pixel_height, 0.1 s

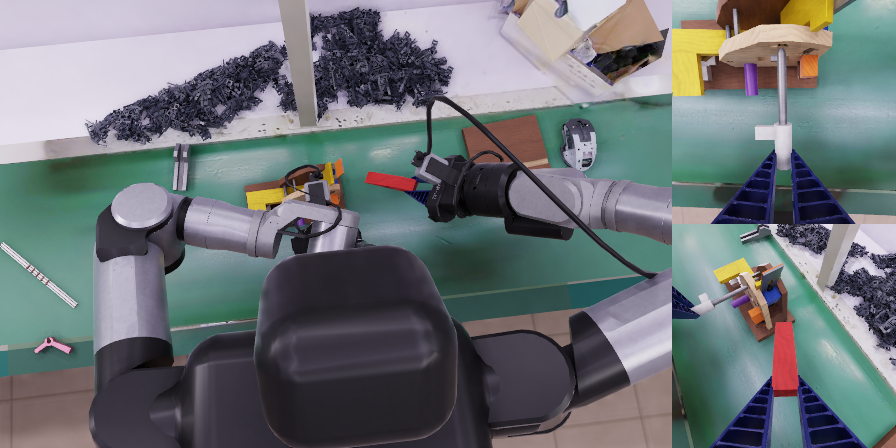R 143 982 270, -66 71 25, 35 0 93, 24. L -18 1031 175, -5 97 25, 99 0 17, 16. Camera 1159, 0 98 20, 100 0 0

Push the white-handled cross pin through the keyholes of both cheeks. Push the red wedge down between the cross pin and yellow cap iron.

R411186177500500500476 L327238129499500500484
